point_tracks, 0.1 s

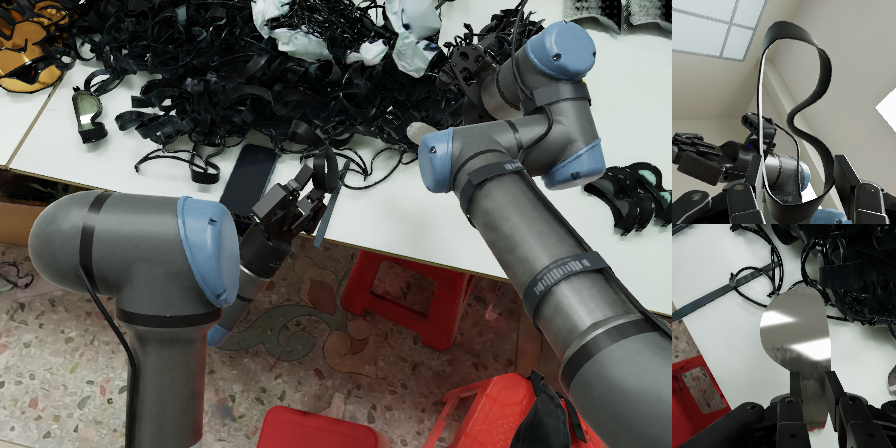R 189 -136 987, -29 24 93, 69 -62 37, 18. L -28 -71 877, 59 -78 -21, -50 -15 -85, 49. Camera 997, 1 -48 -88
0: (484.9, 114.5, 0.876)
1: (440.5, 150.0, 0.980)
2: (454.6, 137.2, 0.994)
10: (272.0, 238.4, 0.902)
11: (304.5, 171.2, 0.847)
12: (329.0, 181.5, 0.906)

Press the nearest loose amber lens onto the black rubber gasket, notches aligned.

0: (470.6, 95.2, 0.857)
1: (414.7, 138.0, 0.940)
2: (421.8, 135.1, 0.953)
10: (272.0, 238.4, 0.902)
11: (311.8, 174.3, 0.864)
12: (322.4, 178.7, 0.889)
